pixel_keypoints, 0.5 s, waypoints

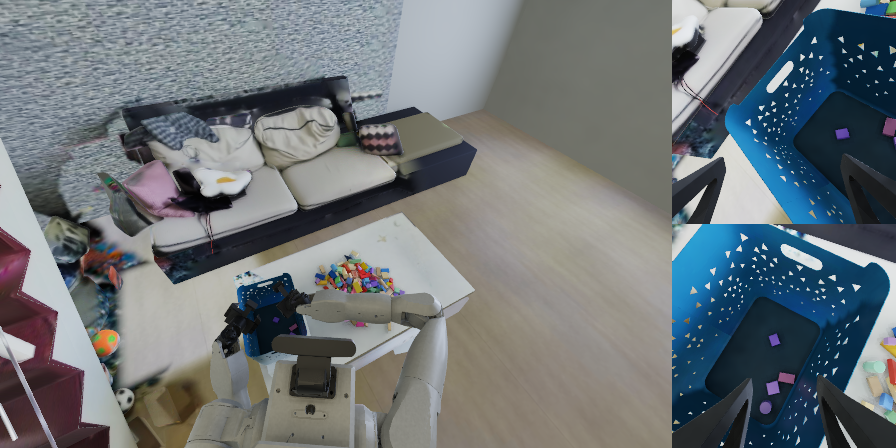R -220 343 1210, -47 23 85, 65 -56 51, 51. L -369 363 1172, 6 -20 98, 82 57 6, 89. Camera 1429, 2 -66 -75

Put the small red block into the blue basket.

R460618500447623506455613494 L401653500424641500401617500
